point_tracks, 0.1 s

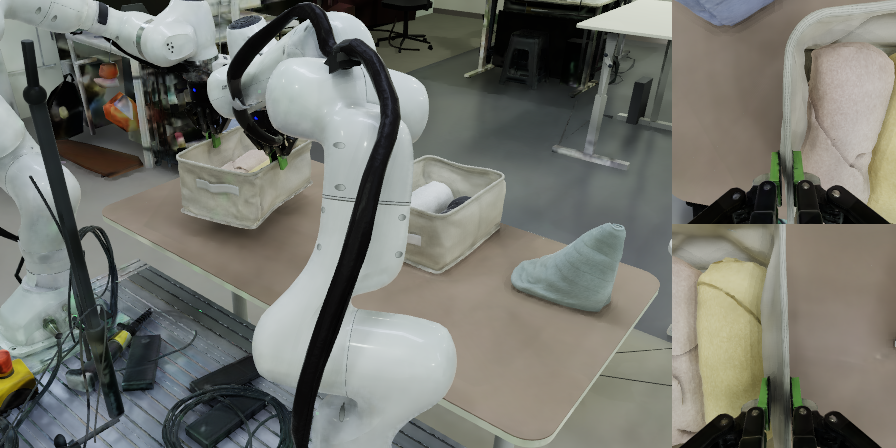R -130 -144 1454, 14 69 71, 90 21 -39, 18. L -300 -204 1573, 5 83 56, 89 21 -40, 12. Camera 732, 0 -88 -47
0: (267.1, 117.8, 1.369)
1: (271.4, 159.1, 1.462)
2: (285.9, 162.0, 1.447)
10: (205.7, 95.2, 1.506)
11: (219.0, 142.2, 1.566)
12: (208.5, 140.1, 1.579)

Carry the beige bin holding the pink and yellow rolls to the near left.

0: (240.1, 119.2, 1.369)
1: (249.9, 161.1, 1.458)
2: (257.4, 162.5, 1.450)
10: (179.3, 95.3, 1.500)
11: (192.3, 141.8, 1.564)
12: (185.6, 140.6, 1.572)
